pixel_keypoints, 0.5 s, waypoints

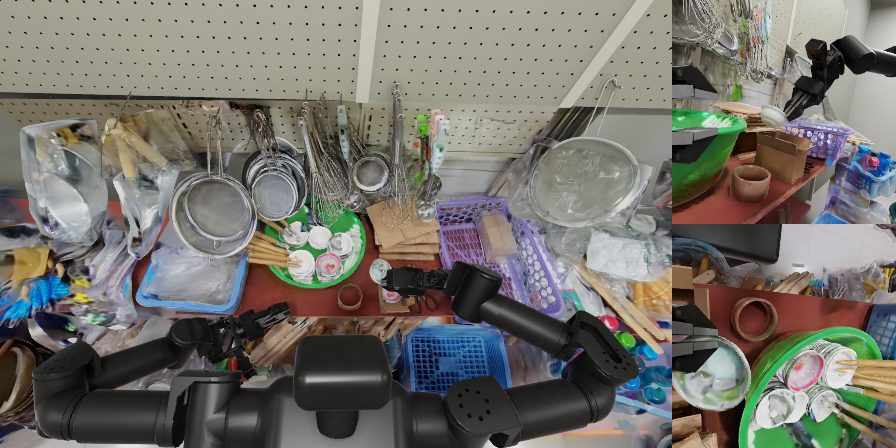R 155 179 1034, -56 18 81, 3 -97 24, 6. L -150 249 987, 89 -38 26, 4 63 78, 27. Camera 1172, 1 -49 -87

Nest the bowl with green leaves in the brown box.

R595601521563604517563595516 L409657500450632497447624503
